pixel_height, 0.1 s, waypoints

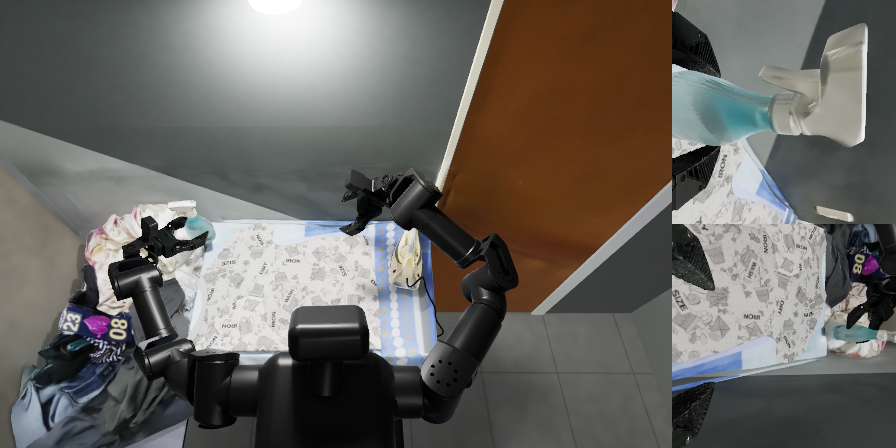R -12 1081 671, -65 75 10, 8 -6 99, 95. L -475 1203 720, 63 37 68, 74 0 -68, 72. Camera 1332, -1 86 51, 100 2 0

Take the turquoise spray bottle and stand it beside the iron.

R338220250495501502499 L203226128500499500461
